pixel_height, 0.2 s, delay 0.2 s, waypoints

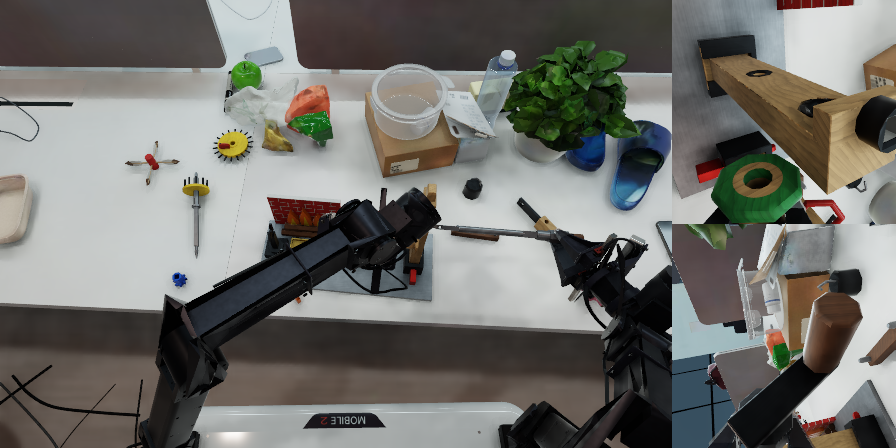R 357 691 337, -40 22 89, -2 97 -25, 22. L 49 694 347, 6 87 48, 12 -49 86, 21. Camera 863, -4 88 48, 100 4 0

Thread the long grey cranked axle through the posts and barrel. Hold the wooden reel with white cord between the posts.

R558241171499500500479 L379231170502498500479
